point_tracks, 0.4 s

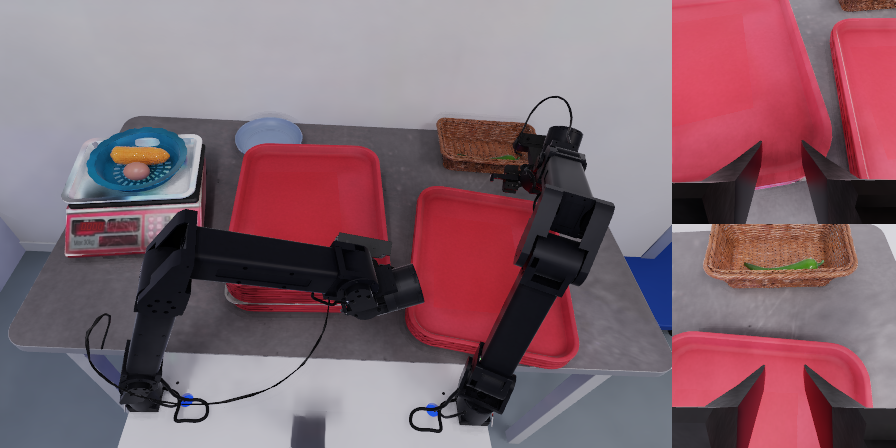R 425 -92 1008, 5 2 100, 99 11 -5, 35. L 51 90 838, 5 -14 99, 99 16 -3, 34. Camera 840, 4 -65 -76
0: (540.1, 178.1, 0.888)
1: (506.5, 183.4, 1.010)
2: (530.4, 185.8, 1.007)
10: (363.2, 288.6, 0.719)
11: (376.3, 272.8, 0.837)
12: (348.7, 268.3, 0.838)

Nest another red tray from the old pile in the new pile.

0: (483.7, 163.8, 0.911)
1: (455.2, 170.8, 1.031)
2: (478.4, 172.4, 1.030)
10: (309.6, 281.0, 0.723)
11: (328.7, 265.5, 0.842)
12: (300.6, 263.1, 0.842)
